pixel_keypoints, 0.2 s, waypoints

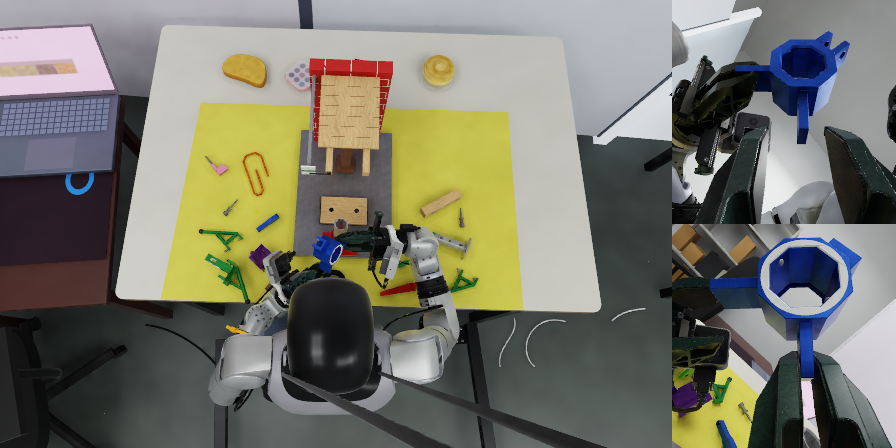R 7 33 851, -97 -2 -25, 16 -83 -54, 6. L -35 88 861, 57 -52 -63, -53 36 -77, 31. Camera 1024, 1 -30 -96

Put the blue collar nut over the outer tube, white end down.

R562528500504532496505519500 L451607500474576503488561498
